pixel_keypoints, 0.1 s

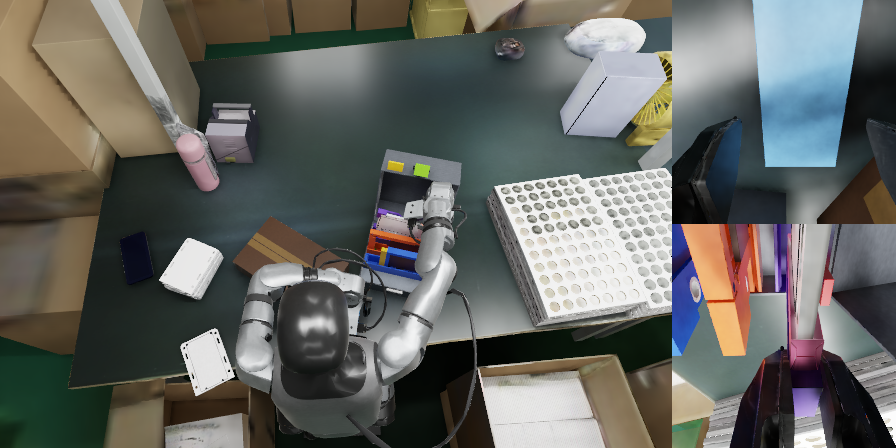R 280 14 1081, 24 46 86, 24 -88 41, 14. L 40 239 1105, 2 52 86, -99 -12 9, 70. Camera 1120, -2 -47 -88

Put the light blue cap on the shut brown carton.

R604478509603516510605506505 L514609510496629509531637509
